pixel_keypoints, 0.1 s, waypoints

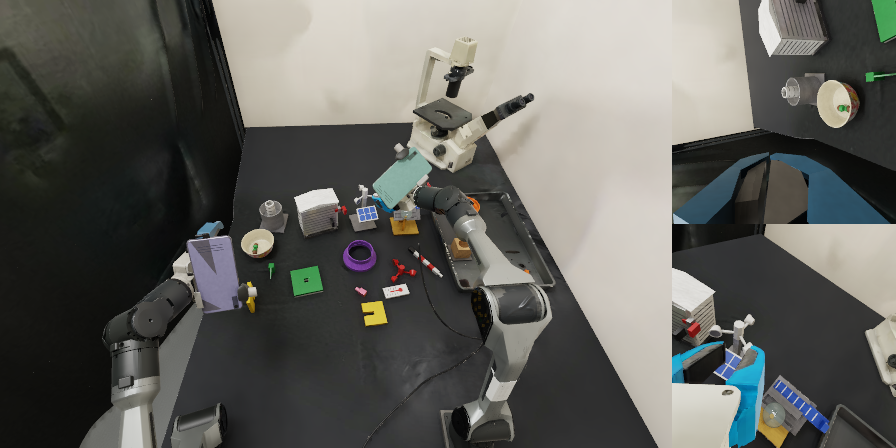R 141 -88 969, -39 -15 91, 76 -61 23, 30. L -256 53 738, 17 -34 92, -7 93 36, 48. Camera 858, -1 -66 -75

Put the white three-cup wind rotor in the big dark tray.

R562463499532459493547448499 L363571500393555502391512499
